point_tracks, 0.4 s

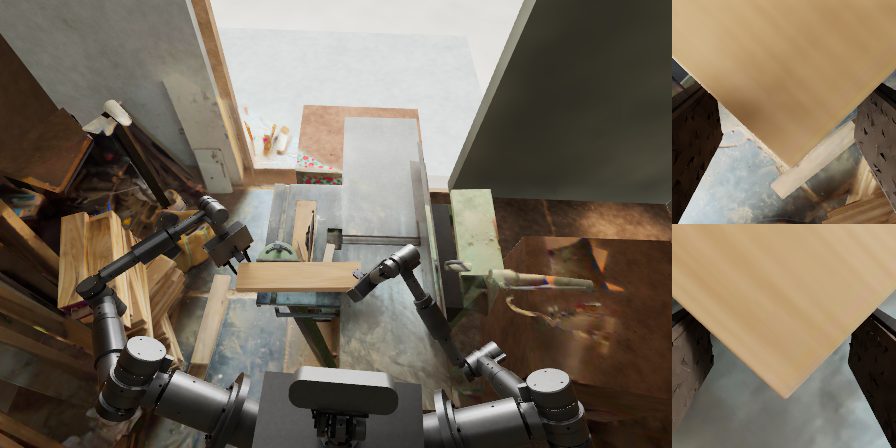R 79 218 1279, -24 32 92, 71 -58 39, 54. L -336 148 1311, 18 70 69, -70 58 -41, 53. Camera 1253, 1 -54 -84
0: (370.0, 280.6, 1.169)
1: (351.5, 293.9, 1.265)
2: (366.2, 280.1, 1.293)
10: (228.6, 243.5, 1.228)
11: (233.1, 272.4, 1.297)
12: (249.7, 259.3, 1.326)

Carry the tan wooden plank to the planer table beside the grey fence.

0: (381.9, 266.3, 1.163)
1: (364.1, 282.6, 1.257)
2: (374.6, 268.5, 1.286)
10: (233.4, 249.4, 1.184)
11: (241.0, 278.2, 1.254)
12: (254.4, 263.9, 1.285)
